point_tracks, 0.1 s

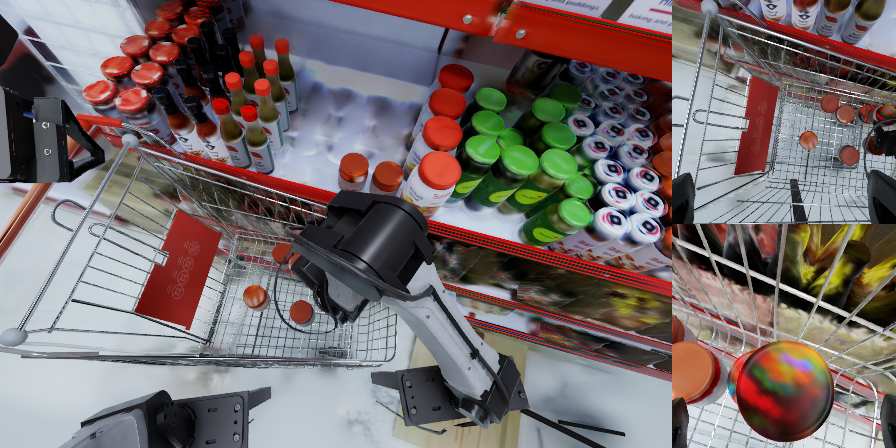R -14 90 754, -6 -30 95, 98 -18 0, 93. L -290 -70 290, -8 -7 99, 100 -2 8, 87. Camera 562, 5 -45 -89
0: (332.9, 281.4, 0.640)
1: (309.3, 262.9, 0.754)
2: (352.2, 255.1, 0.754)
10: (-144.5, 118.2, 0.171)
11: (100.9, 153.5, 0.294)
12: (-14.7, 153.2, 0.286)

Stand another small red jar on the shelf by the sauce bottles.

0: (333.7, 281.6, 0.643)
1: (310.8, 262.7, 0.758)
2: (353.5, 255.0, 0.756)
10: (-151.3, 120.1, 0.169)
11: (96.9, 155.9, 0.293)
12: (-19.9, 157.5, 0.284)
